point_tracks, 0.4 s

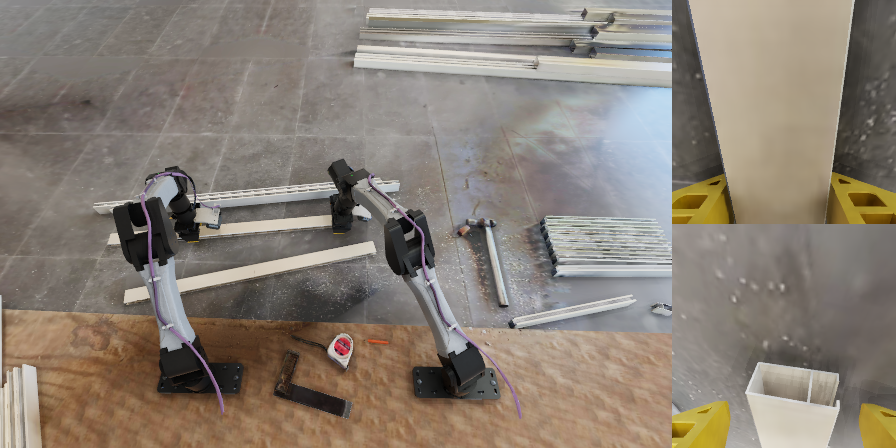R 1 -16 1112, -25 41 88, 9 91 -40, 61. L -455 27 1105, 2 58 81, 9 81 -58, 40. Camera 910, -2 -57 -82
0: (346.5, 202.1, 1.007)
1: (335.3, 208.0, 1.128)
2: (337.5, 230.4, 1.096)
10: (182.9, 209.6, 1.008)
11: (195.7, 239.9, 1.088)
12: (198.5, 224.8, 1.123)

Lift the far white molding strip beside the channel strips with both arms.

0: (345.3, 204.3, 1.012)
1: (334.5, 210.6, 1.133)
2: (336.6, 231.7, 1.102)
10: (182.9, 209.4, 1.008)
11: (196.6, 234.7, 1.099)
12: (197.6, 229.6, 1.111)
